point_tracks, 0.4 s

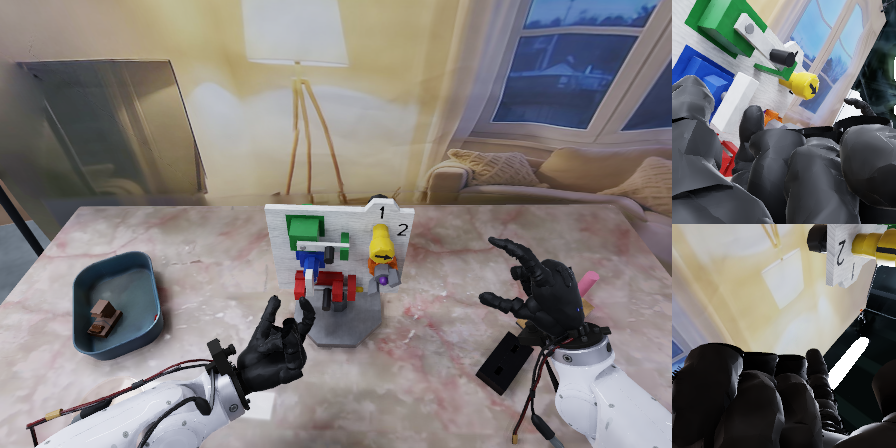R 244 71 570, -96 -20 18, -21 98 -2, 60, tips -33 -115 184, -29 -190 189, -18 -134 104, -4 -136 98, 14 -135 95. L -76 130 609, 3 -82 57, 100 2 -1, 28, tips 9 134 195, 10 173 183, 1 131 108, 14 131 99, 30 132 94. Camera 720, 0 -71 -71
0: (574.6, 287.4, 0.549)
1: (497.1, 244.4, 0.571)
2: (486.7, 294.5, 0.570)
3: (-0.033, -0.115, 0.184)
4: (-0.029, -0.190, 0.189)
5: (-0.018, -0.134, 0.104)
6: (-0.004, -0.136, 0.098)
7: (0.014, -0.135, 0.095)
10: (282.9, 377.6, 0.540)
11: (305.0, 301.8, 0.609)
12: (276.5, 301.1, 0.609)
13: (0.009, 0.134, 0.195)
14: (0.010, 0.173, 0.183)
15: (0.001, 0.131, 0.108)
16: (0.014, 0.131, 0.099)
17: (0.030, 0.132, 0.094)

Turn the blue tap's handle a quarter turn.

0: (574.6, 287.5, 0.549)
1: (497.2, 244.1, 0.571)
2: (486.7, 294.7, 0.570)
3: (-0.033, -0.114, 0.184)
10: (240.2, 380.4, 0.537)
11: (268.0, 303.9, 0.605)
12: (237.8, 303.2, 0.606)
